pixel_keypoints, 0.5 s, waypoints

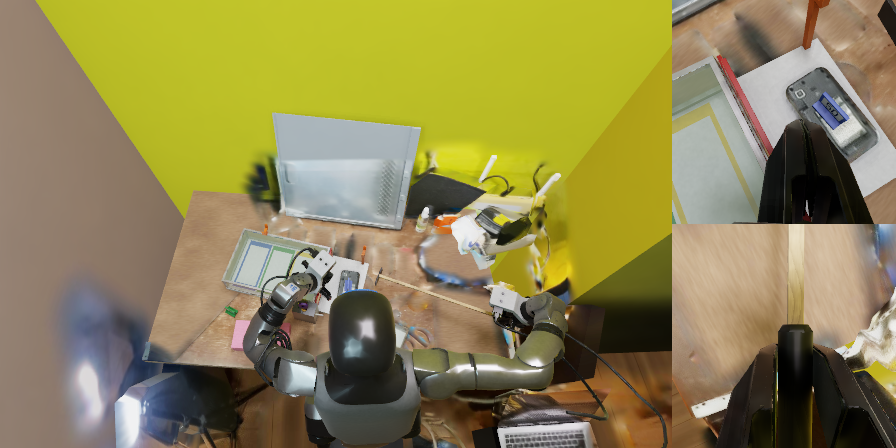R 431 246 1054, -29 35 89, 41 -79 45, 18. L -16 145 1136, 51 -7 86, 71 59 -38, 0. Camera 1156, -2 -50 -87

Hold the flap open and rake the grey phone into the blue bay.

R687621513656640514657630507 L464590513491581512486574512
